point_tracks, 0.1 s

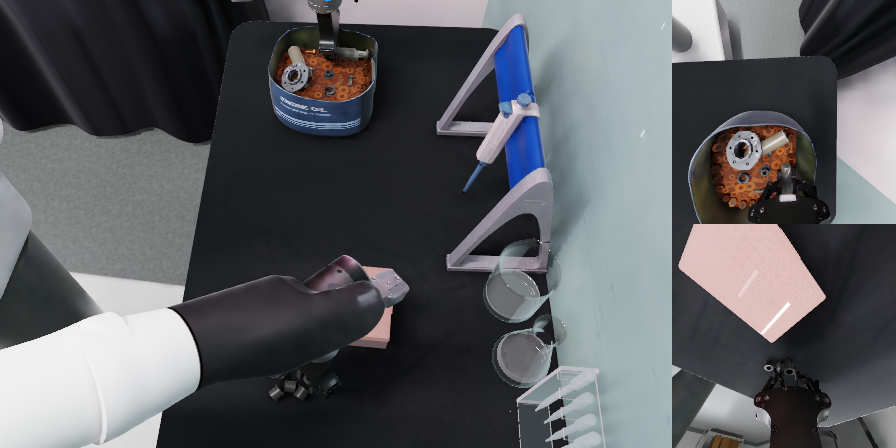R -38 222 835, -11 56 82, 65 67 -37, 19. L -7 -321 1073, 8 33 94, 13 -94 32, 16. Camera 888, 0 -48 -88
0: (316.8, 345.6, 0.737)
1: (301.3, 367.6, 0.842)
2: (318.3, 388.3, 0.828)
10: (325.8, 6.4, 0.960)
11: (333.5, 42.4, 1.078)
12: (330.9, 58.8, 1.067)

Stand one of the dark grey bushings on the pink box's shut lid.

0: (316.8, 345.6, 0.737)
1: (305.4, 372.6, 0.839)
2: (314.1, 383.2, 0.832)
10: (325.6, 8.9, 0.967)
11: (332.5, 47.8, 1.083)
12: (331.1, 56.9, 1.077)
